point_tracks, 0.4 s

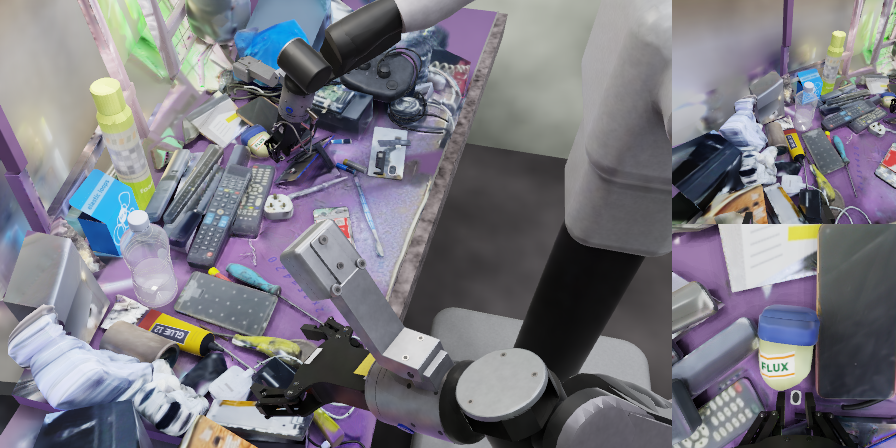R -109 -140 1214, -21 48 85, 71 -52 47, 19. L -46 134 594, -64 4 77, 60 -60 53, 70. Camera 818, -1 -68 -74
0: (290.5, 115.8, 1.111)
1: (274.3, 158.3, 1.205)
2: (288.9, 149.2, 1.223)
10: (372.8, 380.5, 0.501)
11: (317.6, 329.6, 0.618)
12: (258.1, 396.1, 0.570)

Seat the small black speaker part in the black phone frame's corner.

0: (290.2, 116.2, 1.115)
1: (274.1, 158.4, 1.208)
2: (289.1, 149.4, 1.227)
